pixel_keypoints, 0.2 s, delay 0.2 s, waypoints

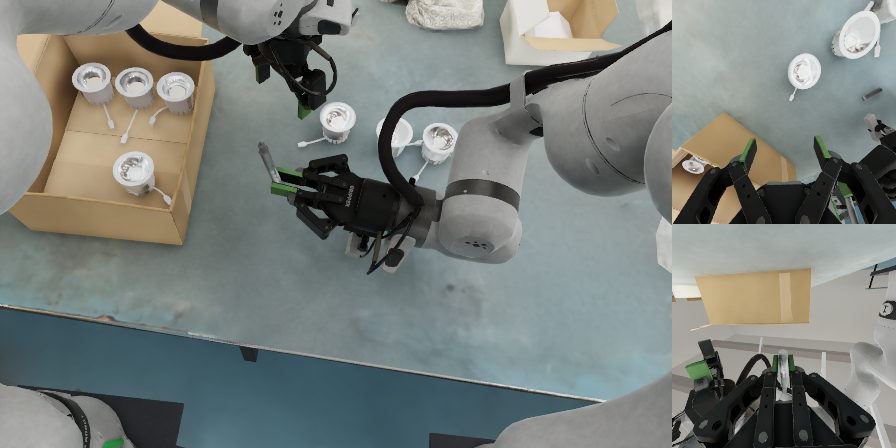R -78 -60 786, -97 -25 -1, -22 88 -43, 15. L -84 -203 864, -10 43 90, 72 65 -24, 85. Camera 850, 8 -42 -91

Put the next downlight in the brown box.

R526469499449430496445448504 L482237558503341548461291552
